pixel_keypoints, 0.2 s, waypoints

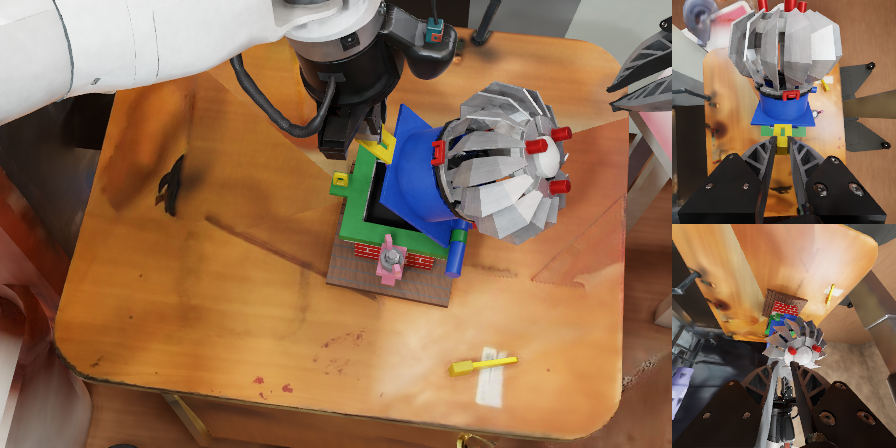R 235 -112 766, -76 33 55, 11 91 -40, 16. L 30 -84 799, 22 42 88, -21 90 -38, 12. Camera 924, 0 -39 -92

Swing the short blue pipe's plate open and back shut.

R897195500782271499791320501 L483235518521373516525343510
